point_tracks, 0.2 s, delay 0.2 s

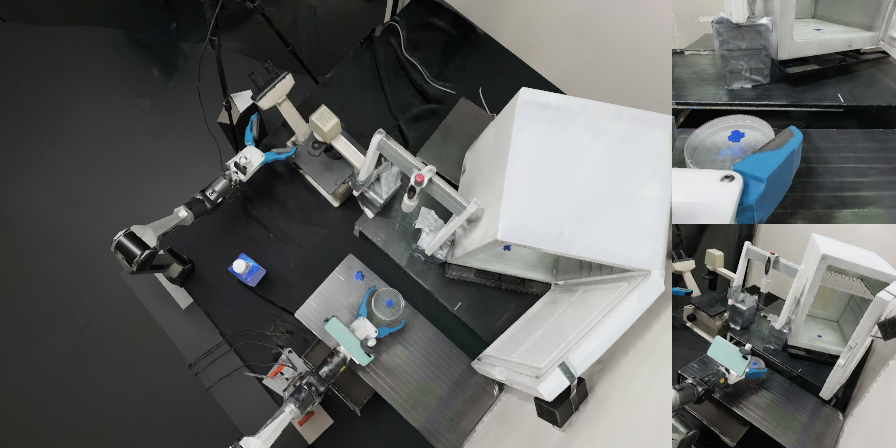R 151 232 1361, 73 -60 32, 67 72 -17, 110. Camera 1409, 0 -21 -98
0: (358.6, 332.8, 1.323)
1: (373.1, 287.8, 1.372)
2: (404.1, 321.7, 1.350)

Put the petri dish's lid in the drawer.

0: (358.6, 332.8, 1.323)
1: (376.7, 291.7, 1.369)
2: (400.4, 317.6, 1.353)
